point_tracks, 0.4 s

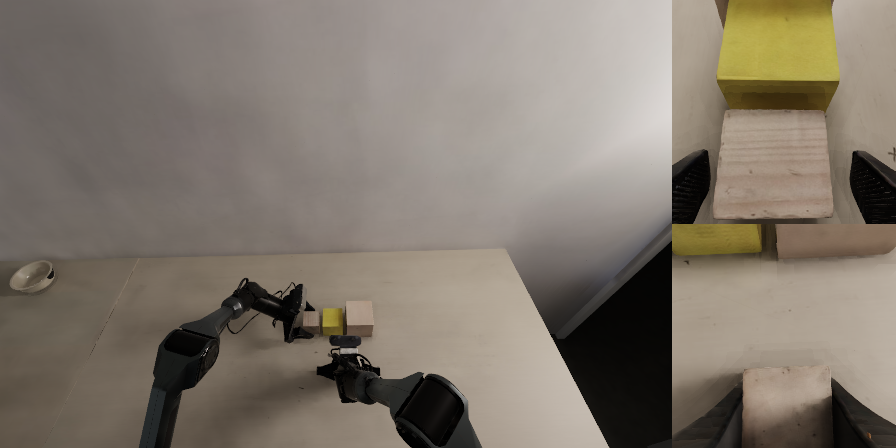R 34 400 908, 2 26 97, 100 1 -2, 40. L -82 303 991, 72 49 50, 1 71 -70, 81. Camera 950, -1 -70 -71
0: (348.7, 373.9, 0.792)
1: (337.3, 365.5, 0.909)
2: (358.5, 366.0, 0.907)
10: (277.8, 308.5, 0.932)
11: (308.5, 338.1, 0.955)
12: (310.1, 307.6, 1.027)

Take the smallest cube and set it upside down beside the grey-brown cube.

0: (351.0, 361.1, 0.755)
1: (345.3, 357.2, 0.868)
2: (352.6, 358.5, 0.867)
10: (269.7, 300.7, 0.891)
11: (303.4, 331.0, 0.912)
12: (304.1, 300.5, 0.987)
